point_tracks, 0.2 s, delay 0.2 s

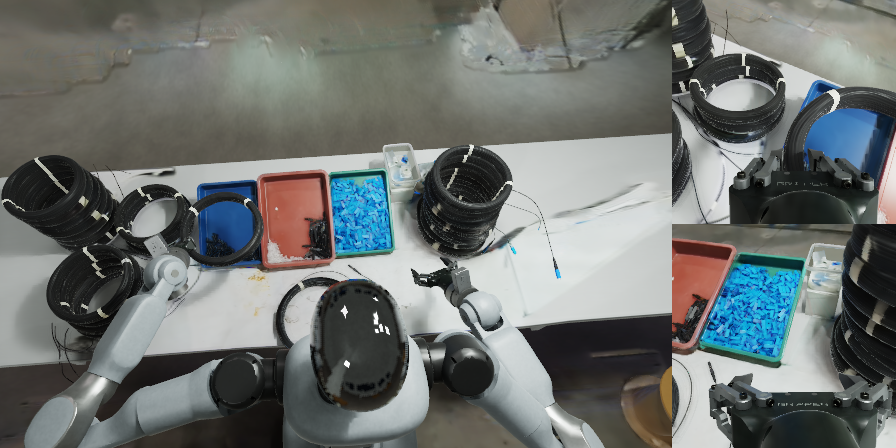R 289 126 1275, -27 -34 90, 93 -32 16, 102. L -470 50 1228, -20 -26 95, 88 -48 6, 30. Camera 1371, -2 -48 -88
0: (444.3, 280.1, 1.167)
1: (408.2, 269.3, 1.266)
2: (441.9, 256.6, 1.285)
10: (178.5, 252.5, 1.114)
11: (192.5, 236.1, 1.229)
12: (178.1, 243.8, 1.226)

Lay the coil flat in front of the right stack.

0: (426.6, 266.0, 1.176)
1: (391.5, 258.5, 1.274)
2: (424.6, 244.8, 1.296)
10: (197.7, 245.8, 1.127)
11: (209.5, 231.6, 1.241)
12: (203.6, 233.9, 1.242)
